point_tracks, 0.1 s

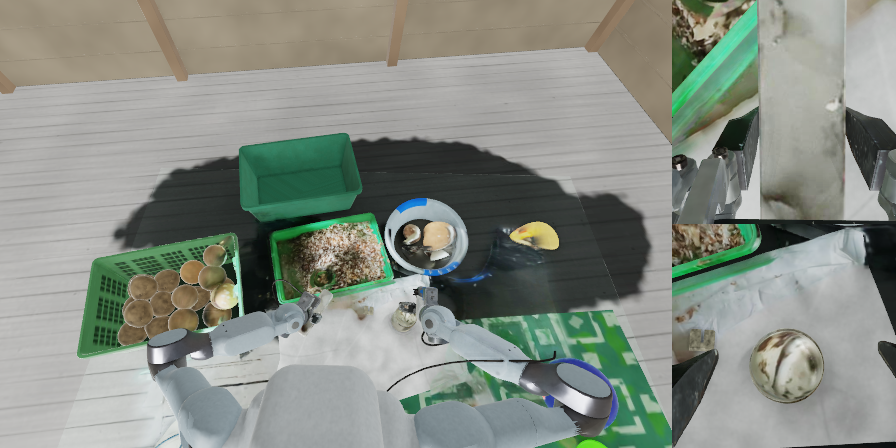R 305 309 1250, 1 7 100, 100 2 -1, 101. L -88 367 1338, 22 19 96, 83 48 -29, 51. Camera 1469, 0 -48 -88
0: (422.4, 309.6, 1.130)
1: (398.8, 303.1, 1.250)
2: (429.9, 303.9, 1.249)
10: (305.8, 314.3, 1.223)
11: (321.8, 316.9, 1.328)
12: (307.9, 307.4, 1.348)

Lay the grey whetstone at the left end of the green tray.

0: (422.4, 309.6, 1.130)
1: (398.7, 303.1, 1.250)
2: (430.0, 303.9, 1.249)
10: (300.0, 301.2, 1.245)
11: (310.8, 300.2, 1.359)
12: (304.5, 297.4, 1.365)
